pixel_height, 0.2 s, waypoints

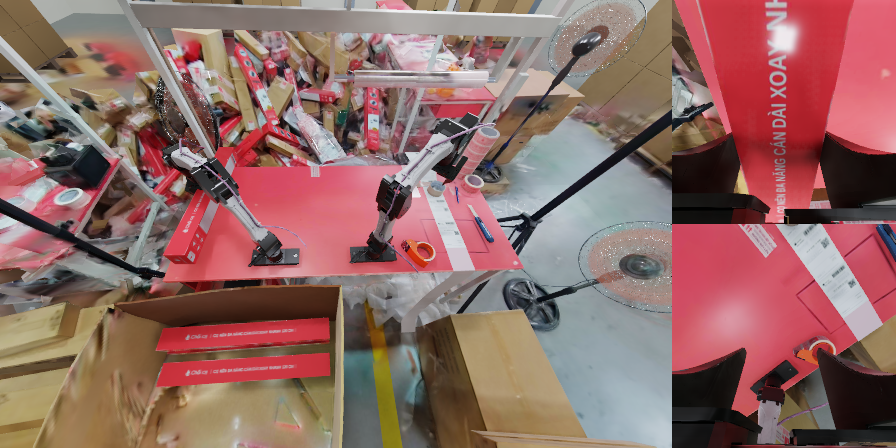R 403 577 618, 31 86 40, 79 0 -62, 87. L -585 783 679, 1 96 28, 100 -1 1, 79. Camera 902, 3 83 55, 100 -3 0

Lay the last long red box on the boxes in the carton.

R434176325500500500500 L198183195506500517459
